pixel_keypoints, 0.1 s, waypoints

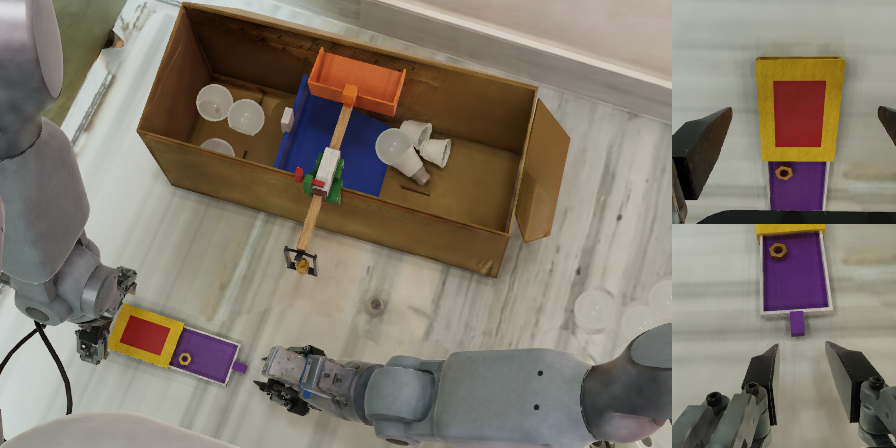R -106 215 1150, -63 3 77, 31 -91 29, 32. L -315 144 1152, -3 30 95, 31 -91 29, 91. Camera 1211, 0 -30 -95

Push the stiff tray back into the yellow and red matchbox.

R466731519412740518422694517 L270630525304600523275709522
